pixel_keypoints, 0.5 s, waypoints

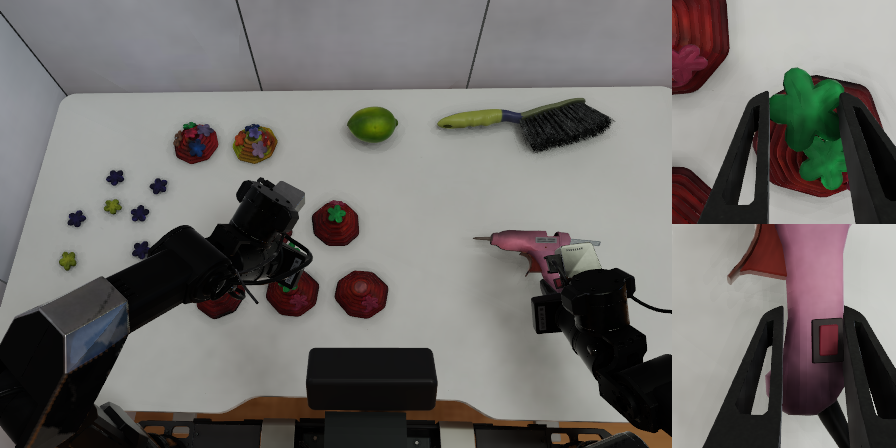R 320 88 794, 2 -37 93, 98 -18 -9, 24. L -73 41 815, 30 -3 95, 86 44 -25, 28. Camera 846, -5 -42 -91

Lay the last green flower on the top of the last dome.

R763657508721593506735592510 L450555491493553492477538487
